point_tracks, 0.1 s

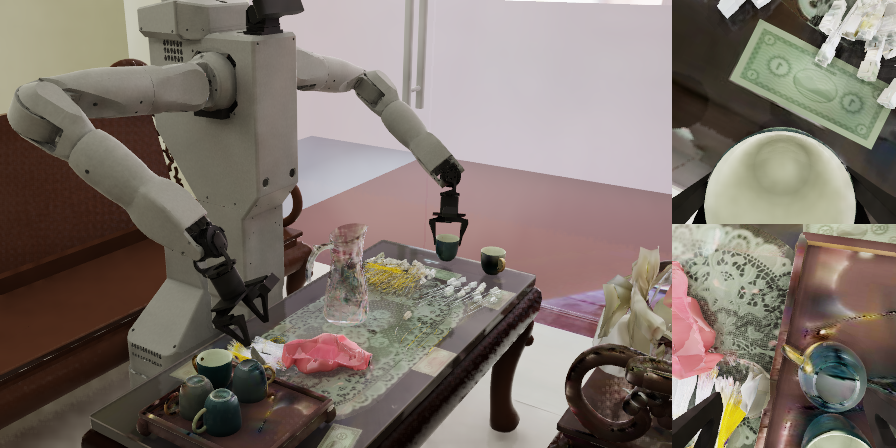R -170 221 1520, 45 86 26, -35 44 -83, 89. L 352 57 2292, -6 100 -6, -99 -6 12, 75. Camera 912, 0 -94 -34
0: (227.1, 281.4, 1.488)
1: (266.0, 315.1, 1.565)
2: (243.0, 344.2, 1.474)
10: (449.4, 204.2, 2.299)
11: (432.3, 241.1, 2.297)
12: (462.5, 242.9, 2.286)

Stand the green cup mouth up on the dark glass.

0: (222.1, 283.9, 1.483)
1: (259.9, 319.8, 1.558)
2: (236.0, 347.5, 1.465)
10: (449.3, 207.1, 2.302)
11: (438.9, 244.3, 2.298)
12: (456.3, 245.2, 2.291)
